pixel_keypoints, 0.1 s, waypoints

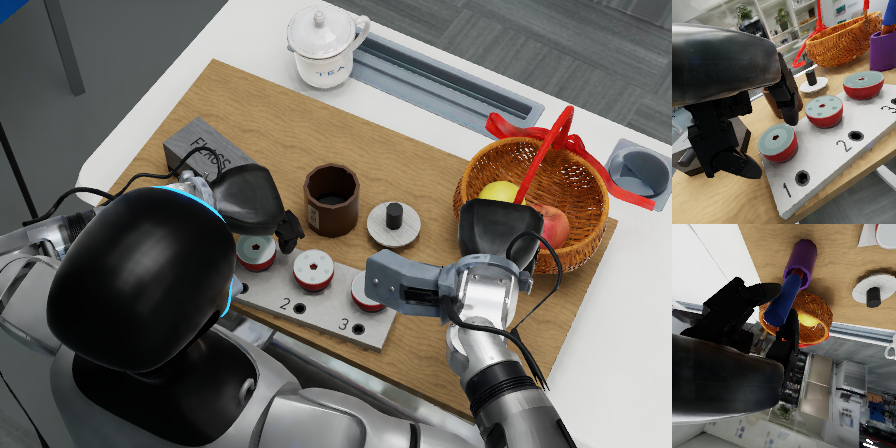R 158 42 1202, 20 34 92, -5 -93 35, 21, tips 13 73 133, 9 98 126, -39 46 65. L -100 33 1329, -3 47 88, -99 12 -10, 63, tips -4 -47 125, 0 -122 127, -41 -44 58. Camera 1216, 0 -56 -83

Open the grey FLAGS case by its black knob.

R632510514644575516642550510t500500500i500501500 L384439486370522491441492485t500499500i500501500
